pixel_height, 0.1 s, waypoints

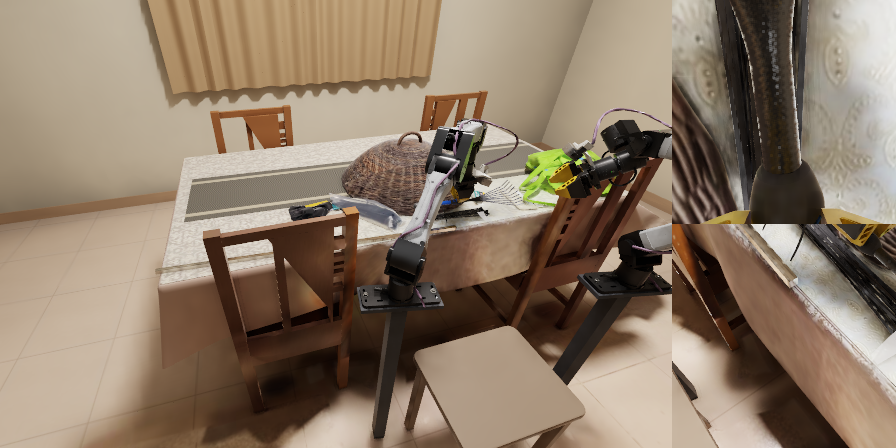R 628 451 834, -78 57 25, 33 4 94, 76. L 424 584 992, 4 100 -4, 19 -5 -98, 20. Camera 662, 0 57 82, 100 0 0

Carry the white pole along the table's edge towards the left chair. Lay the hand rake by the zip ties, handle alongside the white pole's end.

R558183218503501499501 L466200072499495499480
